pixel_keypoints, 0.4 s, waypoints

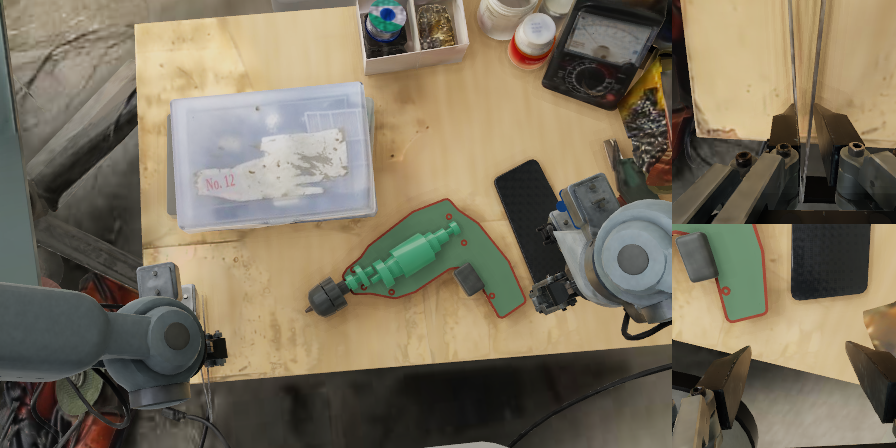R 277 81 1062, 0 19 98, 92 -38 8, 65. L -175 174 1138, 1 19 98, 99 -17 3, 12. Camera 1168, 0 -19 -98

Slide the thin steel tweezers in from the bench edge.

R754578500692620500759578500 L359663504382673503367670504
